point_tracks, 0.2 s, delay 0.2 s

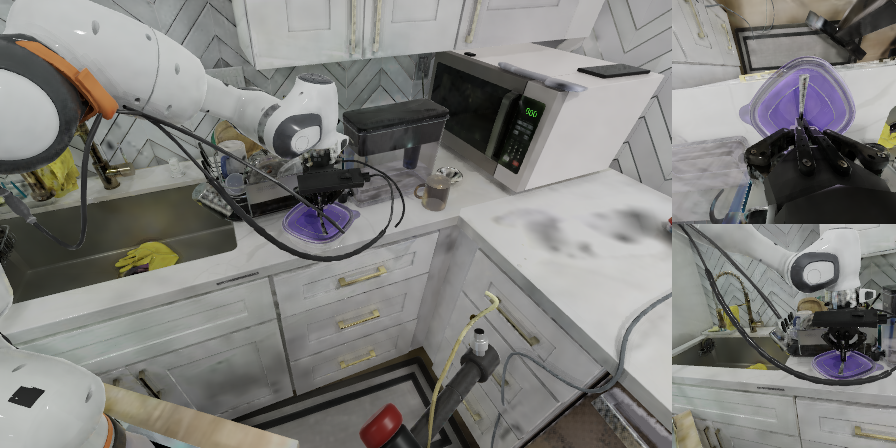R -43 -33 842, -1 70 71, -98 14 -16, 6. Camera 588, -1 -77 -64
0: (318.6, 174.9, 0.757)
1: (324.4, 211.1, 0.844)
2: (314.9, 212.4, 0.840)

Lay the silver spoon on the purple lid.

0: (317.6, 175.3, 0.754)
1: (322.4, 211.6, 0.842)
2: (314.9, 212.6, 0.838)
